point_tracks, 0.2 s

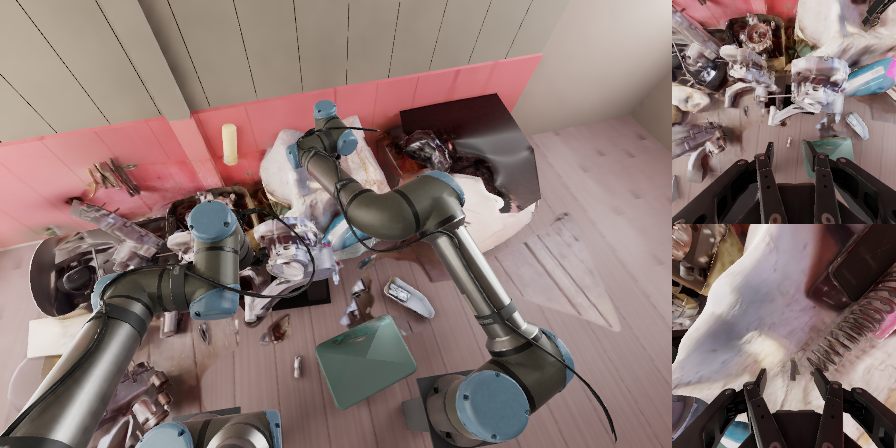R -32 -200 1285, 1 53 84, 63 -66 41, 72. L -230 117 826, -5 38 92, 95 -26 16, 51. Camera 1387, 0 -53 -85
0: (327.2, 152.7, 1.184)
1: (320.6, 181.2, 1.266)
2: (335.3, 167.6, 1.304)
10: (236.1, 255.7, 0.715)
11: (260.5, 265.3, 0.832)
12: (233.3, 273.0, 0.820)

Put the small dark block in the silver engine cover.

0: (327.8, 153.0, 1.184)
1: (324.4, 178.2, 1.275)
2: (332.6, 170.7, 1.296)
10: (236.1, 255.8, 0.715)
11: (260.6, 265.4, 0.832)
12: (233.2, 273.1, 0.820)
